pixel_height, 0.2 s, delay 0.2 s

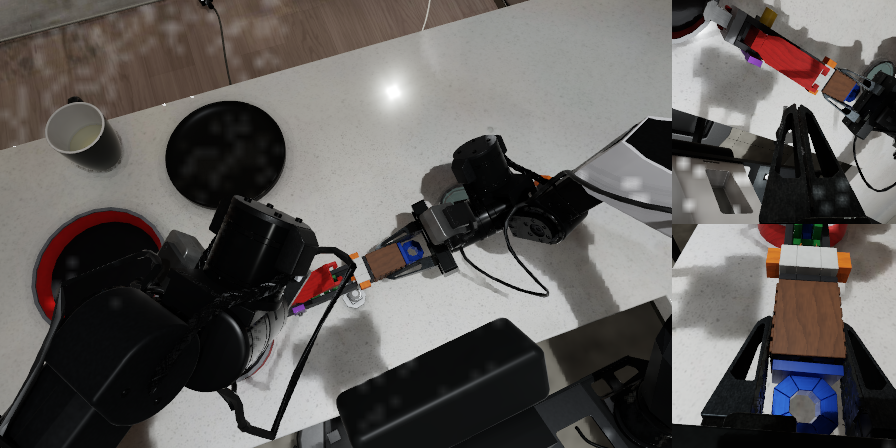R 77 635 159, -87 33 -36, -38 1 93, 36. L -60 486 86, 12 93 34, 53 -35 77, 0. Camera 718, 0 95 32, 100 0 0

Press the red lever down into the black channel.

R390261083500500500464 L295290222506531515500
